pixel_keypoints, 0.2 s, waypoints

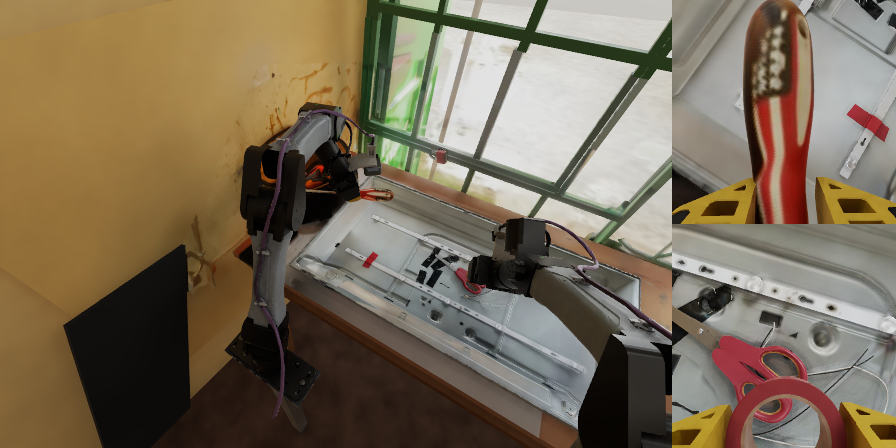R 361 119 735, 14 16 98, 97 18 -16, 49. L 54 -81 823, 51 61 61, 0 71 -71, 24. Camera 722, 0 -66 -75

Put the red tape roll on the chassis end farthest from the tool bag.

R695582460666576462679581470 L507407475533460479533453458
